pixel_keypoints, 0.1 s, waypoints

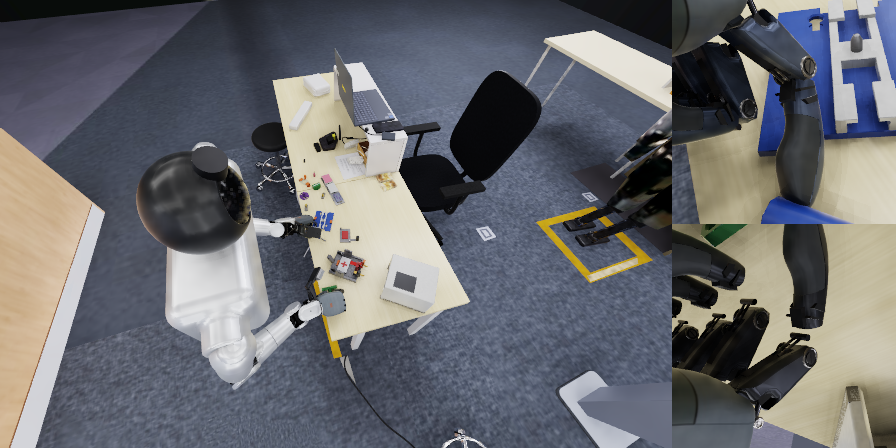R -23 282 1085, -1 10 99, 97 -25 3, 31, tips 22 90 50, 6 148 132, -22 87 78, -43 102 82, -63 120 75. L -107 50 1257, 36 69 63, -53 71 -47, 11, tips 20 -60 64, 13 -124 131, -18 -101 59, -38 -117 63, -56 -130 67. Camera 1081, 0 -56 -83

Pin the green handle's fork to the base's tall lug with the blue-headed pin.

R495608505488604504503598505t500501499i500498500 L467489500477518503479514497t500500500i500500500
